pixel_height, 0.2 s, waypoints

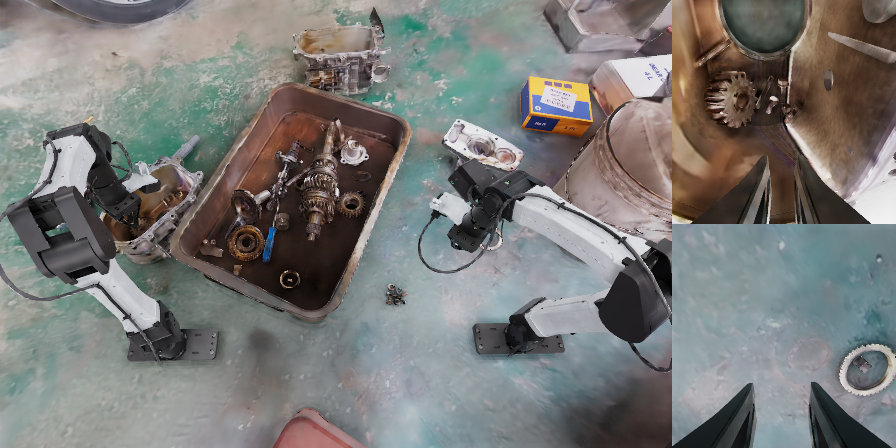R 288 810 385, -7 99 10, 63 -3 78, 36. L -497 804 432, 0 98 -19, 83 -11 -55, 19. Camera 928, 0 88 47, 100 0 0

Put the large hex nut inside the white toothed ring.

R435259098500536510499 L123208165516501499499
